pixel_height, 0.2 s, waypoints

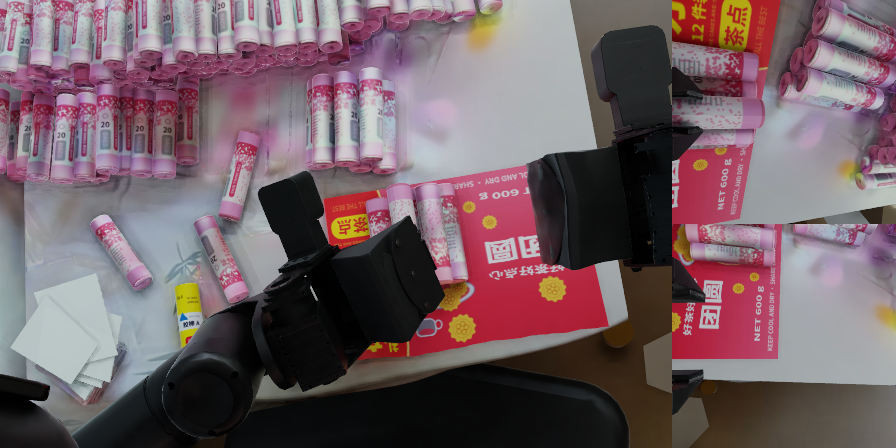R 51 722 184, -23 95 23, 97 20 14, 50. L -144 787 170, 25 80 54, 92 -37 13, 19. Camera 852, -26 94 23, 96 27 0

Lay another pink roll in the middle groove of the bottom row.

R589203130500500500499 L404241054500500500495
